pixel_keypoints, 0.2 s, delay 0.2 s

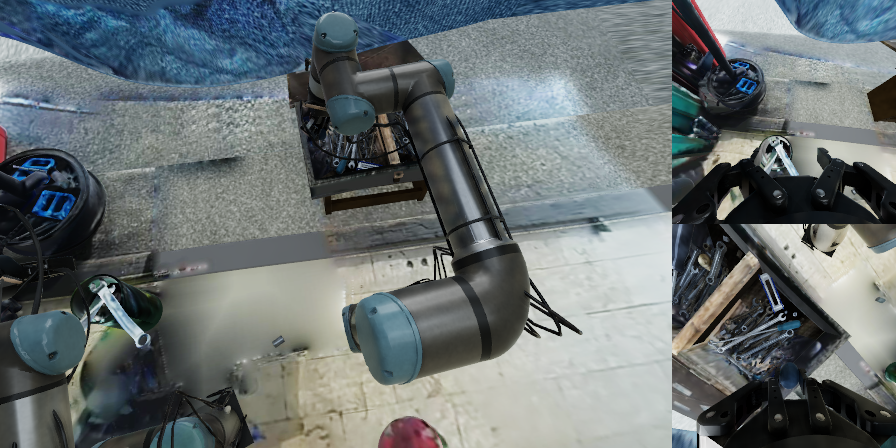R -42 -232 894, -14 29 95, -58 75 -32, 33. L -548 89 688, -9 2 100, 97 -23 9, 88. Camera 1083, 0 -39 -92

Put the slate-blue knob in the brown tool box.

R498315536494355526489363538 L164581500243560499189579500
